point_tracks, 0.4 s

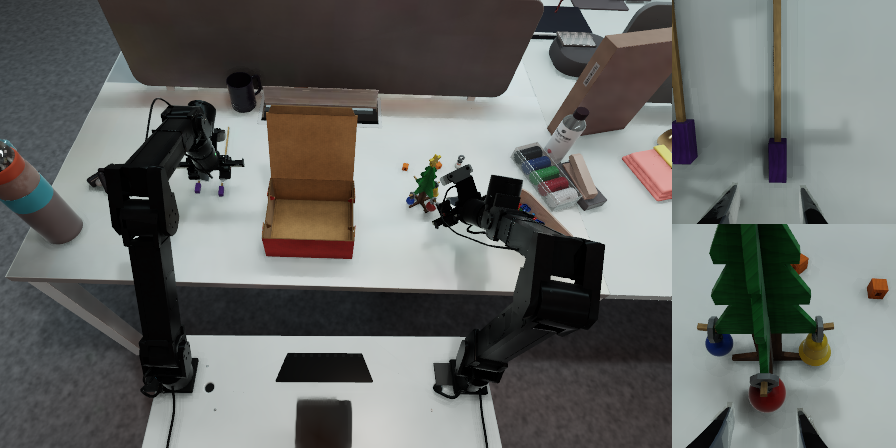R 264 -52 979, -40 -25 88, 87 -40 28, 32. L -311 -114 1030, -4 36 93, 100 -3 6, 30. Camera 871, 3 -54 -84
0: (478.6, 214.1, 0.873)
1: (435.1, 207.1, 0.972)
2: (452.1, 198.8, 0.986)
10: (203.1, 155.5, 0.919)
11: (225.3, 179.4, 1.032)
12: (205.7, 179.9, 1.029)

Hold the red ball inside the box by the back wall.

0: (472.1, 212.1, 0.888)
1: (429.5, 205.7, 0.986)
2: (446.7, 197.3, 1.002)
10: (203.1, 155.5, 0.919)
11: (225.4, 179.4, 1.032)
12: (205.6, 179.9, 1.029)
